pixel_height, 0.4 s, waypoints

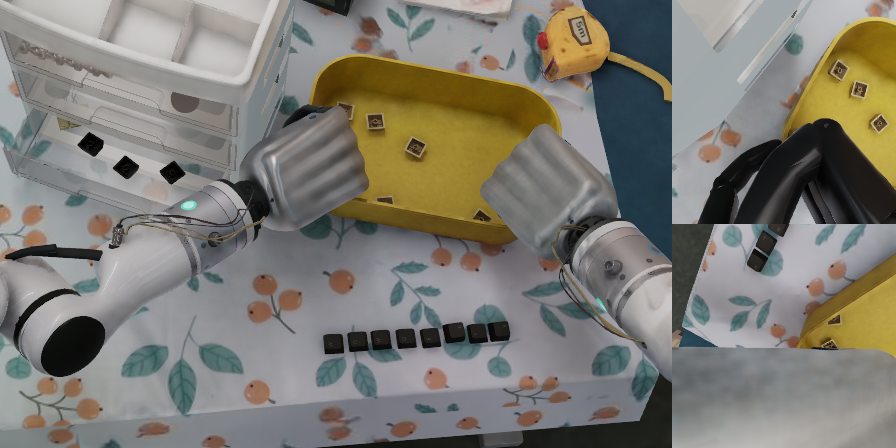R 273 775 364, 24 97 5, -64 11 76, 14, tips -9 99 109, -27 114 136, -27 80 81, -39 88 64, -56 85 55. L 65 819 430, 4 92 38, 92 -19 35, 3, tips 1 100 105, 23 109 137, 24 80 83, 37 88 66, 53 88 56. Camera 866, 10 90 41, 99 -11 0

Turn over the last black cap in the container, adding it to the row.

R549274073513508483492t500500501i500500500 L306169047500500500497t500500501i500500500
